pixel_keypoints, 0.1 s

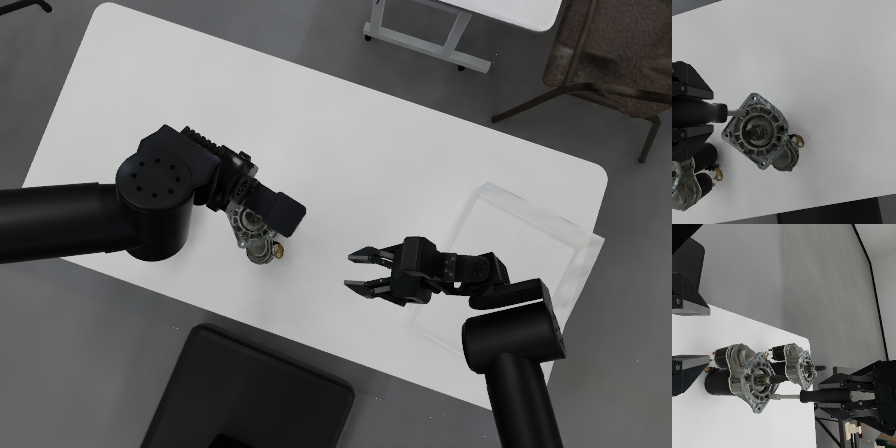R 32 77 867, -86 0 51, 16 -95 27, 34. L -155 -57 860, 0 6 100, -53 85 -5, 23. Camera 1156, 0 -10 -99

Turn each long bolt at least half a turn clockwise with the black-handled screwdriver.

R590577500517598499522545501 L392434502404459502409441501
